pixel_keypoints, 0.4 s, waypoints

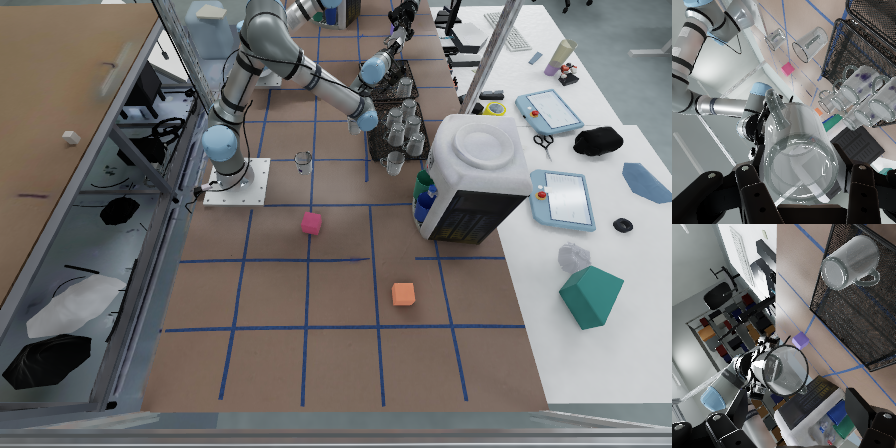R 231 -722 1221, 33 -63 70, -59 45 68, 87. L 283 -842 1295, -33 90 -27, 65 43 63, 60. Camera 1004, -2 -48 -88

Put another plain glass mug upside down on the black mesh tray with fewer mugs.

R546243481561239517539272493 L571186504565227517561217533
